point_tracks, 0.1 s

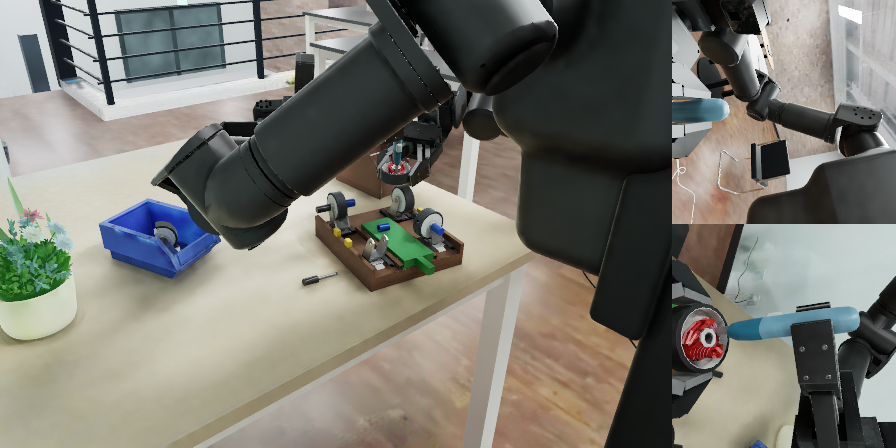R 109 -89 986, -49 69 -53, -85 -25 47, 56. L 96 -160 916, 100 -3 3, 4 62 -78, 20. Camera 551, 0 -88 -47
0: (424.1, 133.8, 1.050)
1: (416.4, 178.6, 0.968)
2: (378.1, 170.0, 1.004)
10: (321.7, 129.7, 0.912)
11: (395.4, 133.8, 0.901)
12: (392.3, 122.3, 0.931)

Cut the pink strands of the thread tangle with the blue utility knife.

0: (424.1, 133.7, 1.050)
1: (405.7, 176.1, 0.978)
2: (388.2, 172.2, 0.994)
10: (322.8, 133.5, 0.915)
11: (395.5, 134.7, 0.911)
12: (394.0, 128.9, 0.927)
